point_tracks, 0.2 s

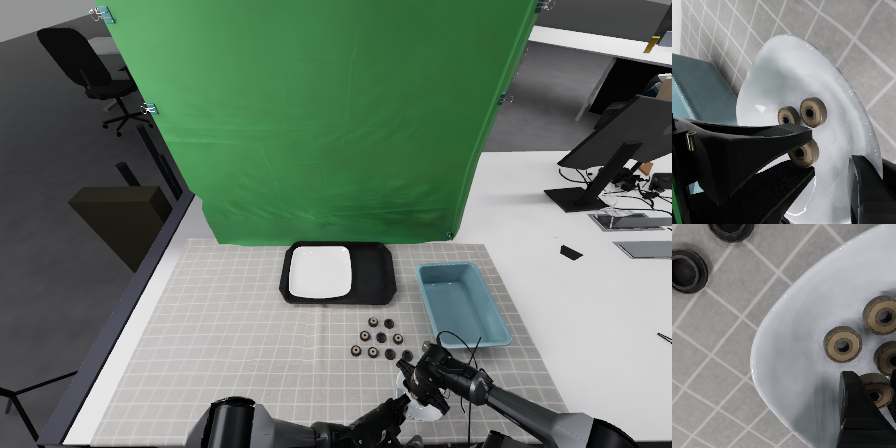R 211 441 725, 2 70 71, 65 53 -54, 20. L 170 471 710, 64 17 75, -54 79 28, 3. Camera 923, -2 -69 -72
0: (426.1, 378.6, 0.640)
1: (410.4, 386.1, 0.736)
2: (422.9, 399.3, 0.714)
10: (377.3, 425.3, 0.620)
11: (399.5, 410.6, 0.713)
12: (405.0, 405.0, 0.707)

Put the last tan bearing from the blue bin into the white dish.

0: (424.0, 380.2, 0.644)
1: (410.6, 389.4, 0.737)
2: (419.3, 398.8, 0.721)
10: (377.3, 425.2, 0.620)
11: (399.9, 410.1, 0.713)
12: (404.6, 405.4, 0.707)
